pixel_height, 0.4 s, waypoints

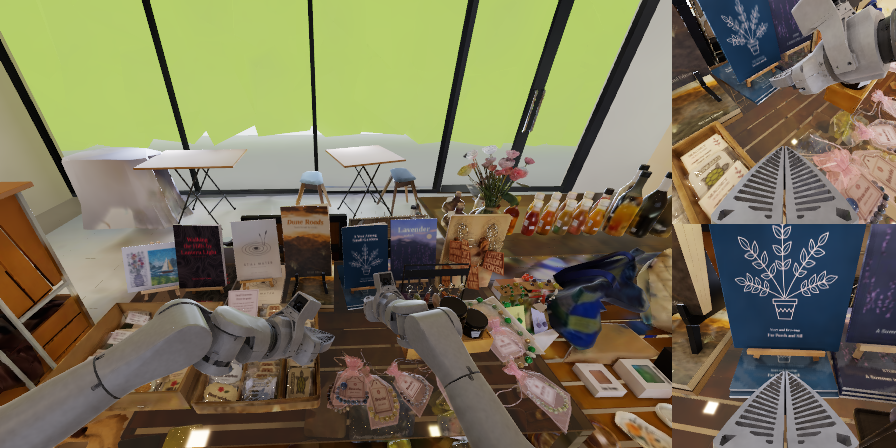R 109 649 638, -13 61 78, 99 0 17, 0. L -18 600 454, 47 71 53, 75 0 -66, 0. Base. Camera 674, 0 50 87, 100 0 0

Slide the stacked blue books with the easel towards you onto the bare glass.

R369298025500500500500 L329339074500500500500
